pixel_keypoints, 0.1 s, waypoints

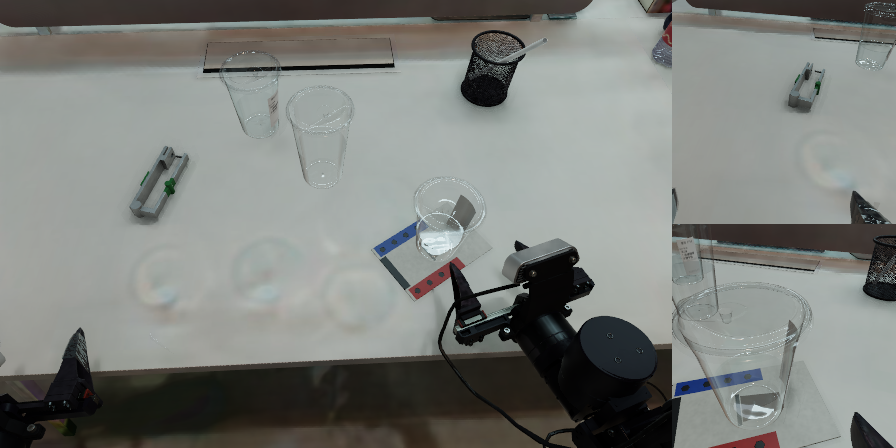R 190 46 580, -34 -68 65, 94 -29 19, 87. L -315 126 490, -7 -69 72, 100 -10 1, 88. Camera 604, 0 -54 -84

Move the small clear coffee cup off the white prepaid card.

R704677509606574505682536505
